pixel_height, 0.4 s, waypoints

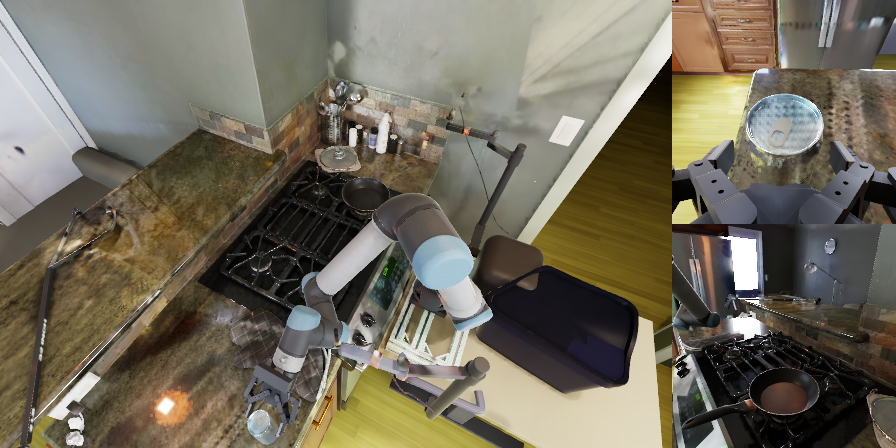R -182 957 157, -36 58 -73, -89 1 45, 85. Camera 1072, 0 76 65, 100 0 0

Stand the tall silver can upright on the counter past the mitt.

R272393186500500501501
